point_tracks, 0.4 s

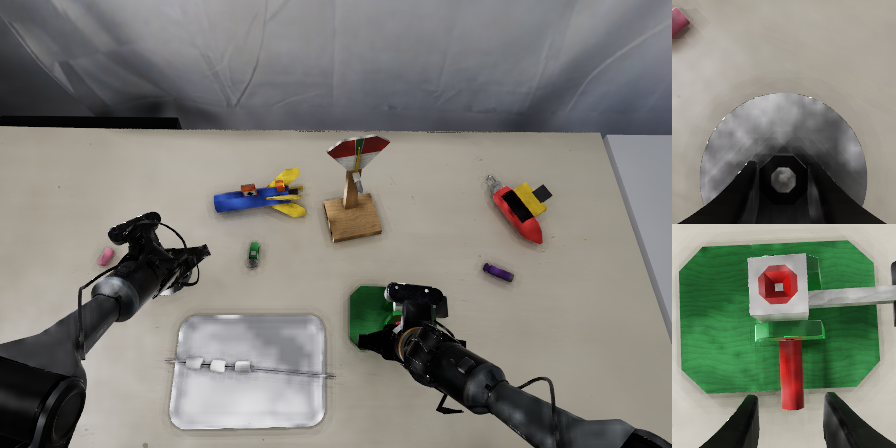R 113 192 859, -3 13 99, 100 7 2, 33. L -302 82 910, -22 10 97, 88 -40 24, 24. Camera 926, 4 -48 -88
0: (417.4, 347.1, 0.740)
1: (388.1, 338.1, 0.858)
2: (419.8, 340.2, 0.859)
10: (157.4, 268.9, 0.794)
11: (177.1, 265.0, 0.916)
12: (153.2, 275.4, 0.905)

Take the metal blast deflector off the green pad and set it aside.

0: (417.4, 347.1, 0.740)
1: (388.3, 338.1, 0.858)
2: (419.6, 340.2, 0.859)
10: (144.4, 271.7, 0.818)
11: (155.1, 272.5, 0.935)
12: (144.7, 278.1, 0.929)
